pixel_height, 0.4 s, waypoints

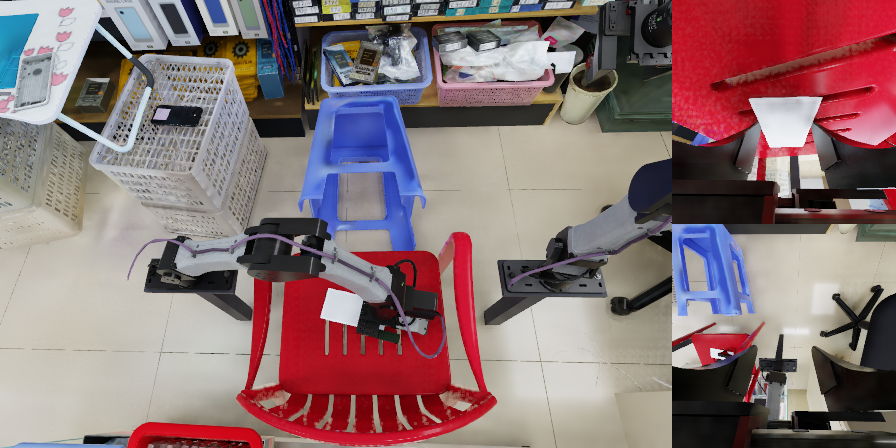R 453 523 515, 0 88 48, 100 1 -2, 87. L 11 978 207, -4 100 0, -27 -1 -96, 81. Camera 1281, -6 90 42, 100 7 0

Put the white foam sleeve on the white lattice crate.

R620072758 L367310329500502500460
